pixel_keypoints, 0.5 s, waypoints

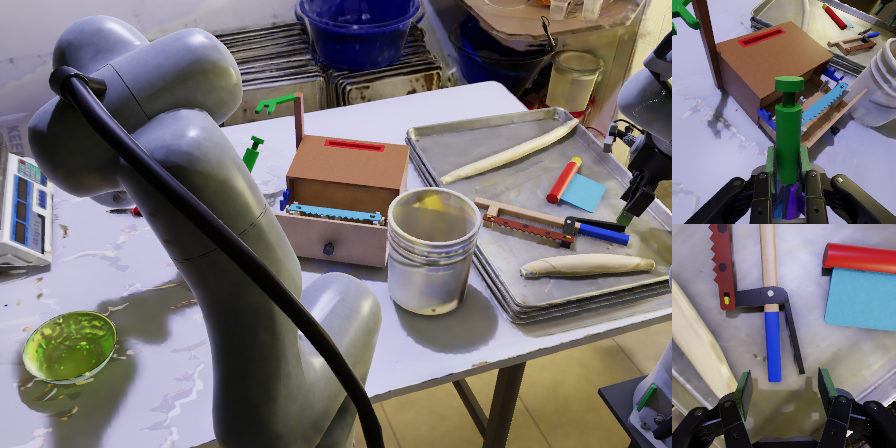R 569 -29 1376, -24 67 70, 40 -59 70, 70. L -184 -94 1326, 74 23 64, 57 30 -76, 25. Camera 966, -1 -77 -64

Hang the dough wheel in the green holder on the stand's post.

R820413500783500499788458502 L357399592413382582408377566
